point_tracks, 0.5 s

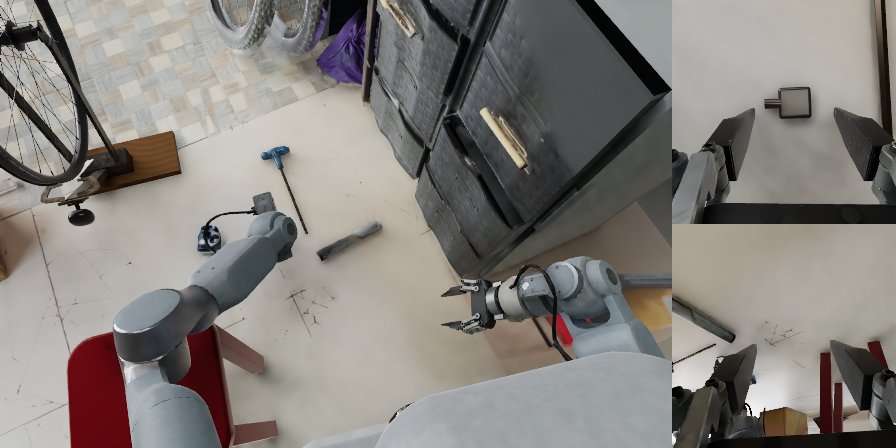R 227 178 956, -54 27 79, -8 93 -37, 59. L -169 11 1251, -12 -4 99, 95 -28 11, 61. Camera 1194, 0 -38 -93
0: (492.5, 302.0, 0.860)
1: (445.3, 291.3, 0.970)
2: (445.6, 329.3, 0.941)
10: (273.3, 230.1, 1.132)
11: (288.1, 223.7, 1.255)
12: (259.3, 232.1, 1.247)

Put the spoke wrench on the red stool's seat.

0: (492.4, 302.1, 0.860)
1: (445.3, 291.2, 0.970)
2: (445.6, 329.4, 0.941)
10: (273.0, 230.4, 1.148)
11: (287.8, 224.2, 1.271)
12: (259.0, 232.5, 1.262)
